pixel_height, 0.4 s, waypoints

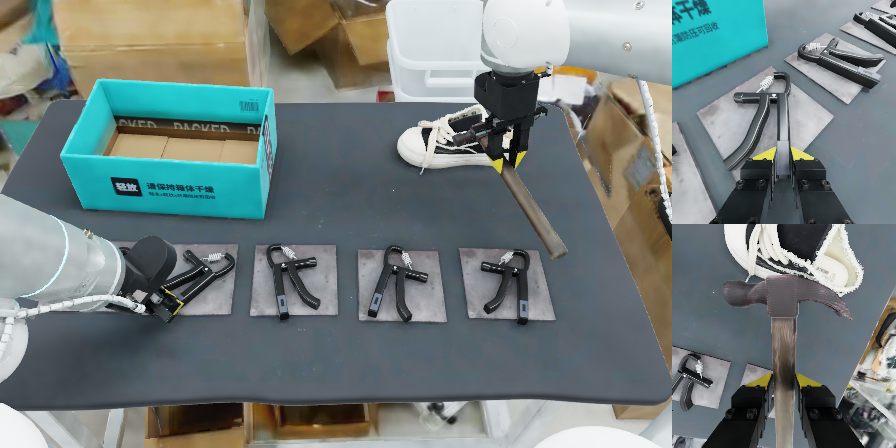R 314 695 713, 14 98 -15, 94 -9 33, 26. L -254 828 499, 29 90 33, 74 0 -67, 16. Camera 849, 2 77 63, 100 -2 0

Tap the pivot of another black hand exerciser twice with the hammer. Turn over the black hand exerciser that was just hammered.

R563201071481533523474 L172305021500500500484
